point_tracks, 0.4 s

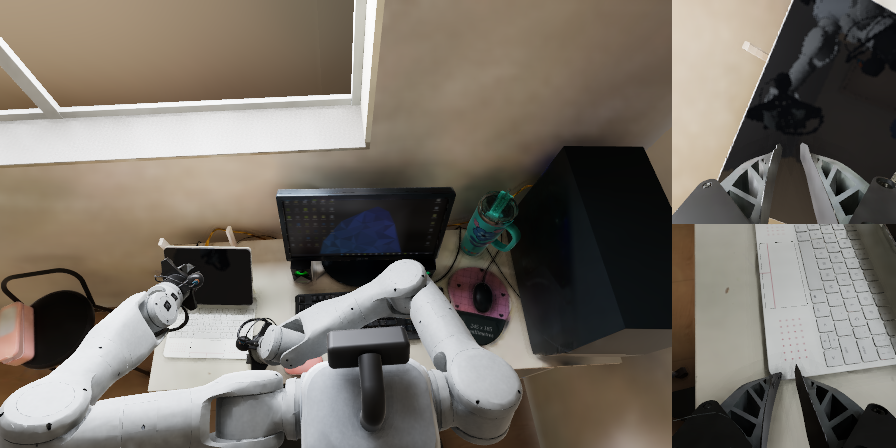R -248 366 1111, -51 32 80, 17 -87 46, 18. L -396 128 1090, 4 -28 96, 42 88 24, 21. Camera 1176, -1 -48 -88
0: (264.3, 349.4, 1.015)
1: (247.2, 358.9, 1.102)
2: (250.8, 345.4, 1.120)
10: (175.9, 288.3, 0.975)
11: (198.1, 275.8, 1.095)
12: (190.6, 263.3, 1.085)

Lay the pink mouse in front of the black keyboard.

0: (274.9, 347.8, 0.971)
1: (268.4, 370.0, 1.057)
2: (272.5, 339.4, 1.094)
10: (135.5, 309.0, 0.932)
11: (166.3, 299.4, 1.057)
12: (150.9, 274.9, 1.038)
